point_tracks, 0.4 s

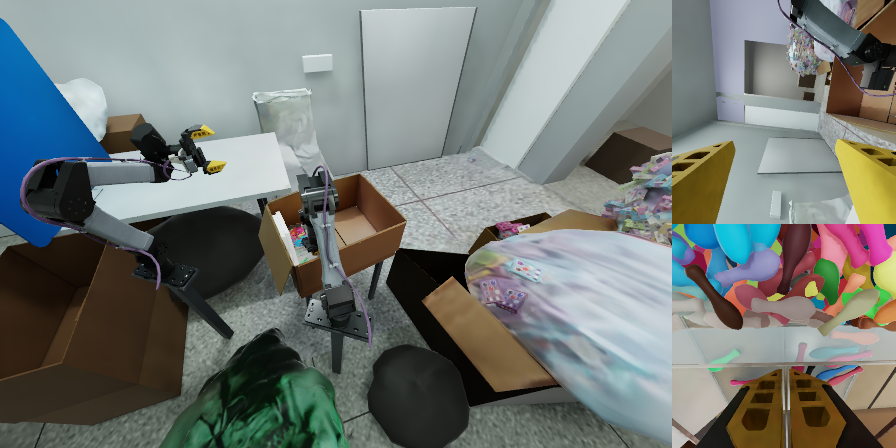R -82 125 1033, 3 70 72, 91 -32 27, 2. L -389 -244 762, 99 -11 3, 6 75 66, 93. Camera 715, 1 -68 -74
0: (314.7, 234.3, 0.947)
1: (315.1, 253.2, 1.030)
2: (319.8, 251.5, 1.035)
10: (179.7, 153.1, 0.758)
11: (223.5, 165.1, 0.799)
12: (209.6, 132.0, 0.724)

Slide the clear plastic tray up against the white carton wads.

0: (314.3, 234.5, 0.942)
1: (310.3, 254.7, 1.020)
2: (322.0, 250.2, 1.037)
10: (179.7, 153.1, 0.758)
11: (223.5, 165.2, 0.799)
12: (209.6, 132.0, 0.724)
